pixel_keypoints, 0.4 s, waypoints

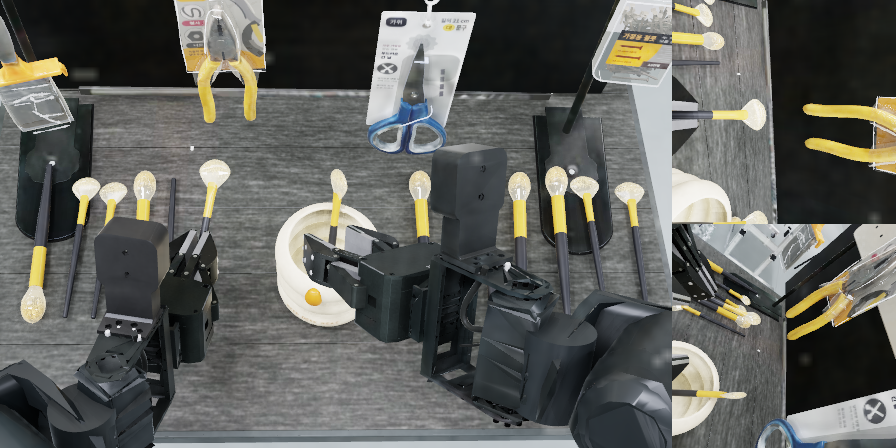R 0 22 766, -59 -30 74, 80 -16 58, 36. L -131 26 841, 17 -56 81, 98 13 -11, 7. Camera 875, 3 -47 -88

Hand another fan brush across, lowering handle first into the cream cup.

R560529455413494423461489448 L293745429376571391355559394
